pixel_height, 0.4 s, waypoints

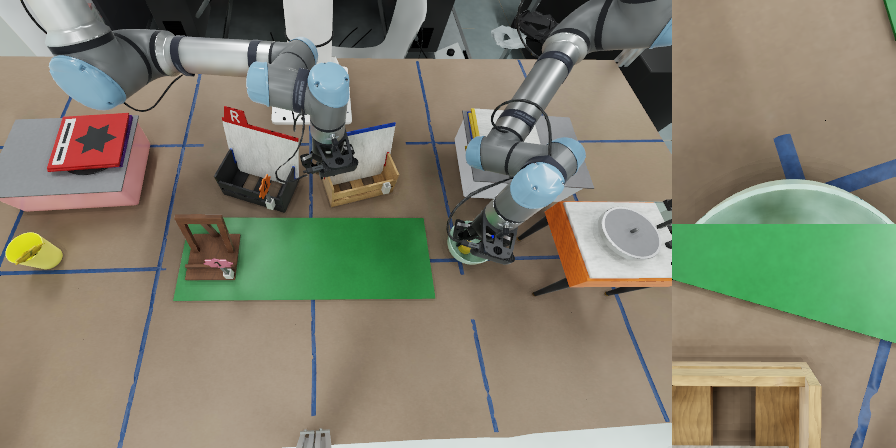R 4 710 483, -1 100 3, -96 0 -29, 31. L 388 774 304, 0 100 0, -95 0 30, 48. Camera 801, 4 91 42, 100 -4 0

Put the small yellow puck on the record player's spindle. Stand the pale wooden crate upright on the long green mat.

R327174085500500500470 L468246023500500500459
